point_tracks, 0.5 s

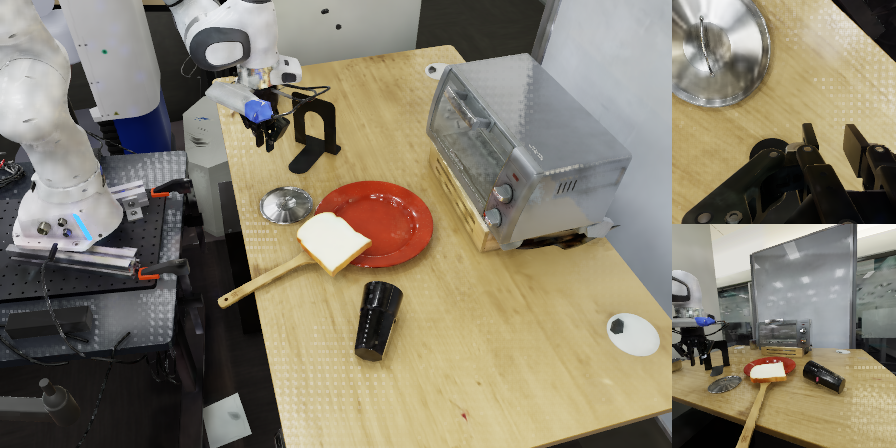R -162 -182 1294, -3 71 70, -81 -43 40, 26. Camera 902, -1 -69 -73
0: (261.3, 98.6, 1.210)
1: (272.6, 147.9, 1.285)
2: (257.2, 140.3, 1.303)

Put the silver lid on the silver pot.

0: (272.7, 120.2, 1.159)
1: (286.1, 168.7, 1.237)
2: (269.0, 161.9, 1.253)
